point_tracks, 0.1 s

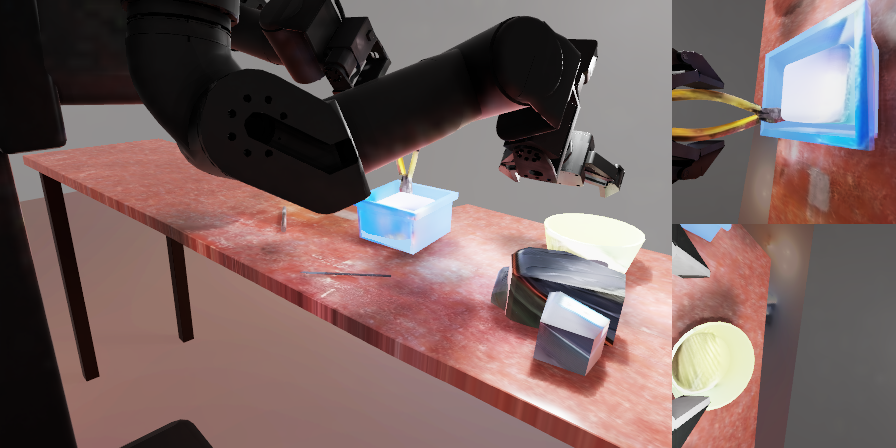R 319 -56 717, 47 30 83, 81 22 -54, 107. L 118 -145 892, 48 52 71, -77 -13 62, 54. Camera 337, 0 -93 -37
0: (552.0, 148.7, 0.617)
1: (516.9, 176.7, 0.751)
2: (611.6, 192.9, 0.683)
10: (373.7, 93.8, 0.807)
11: (385.3, 141.0, 0.915)
12: (421.5, 142.2, 0.869)

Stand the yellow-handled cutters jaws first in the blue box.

10: (372.7, 100.1, 0.810)
11: (393.8, 147.0, 0.905)
12: (410.1, 147.6, 0.884)
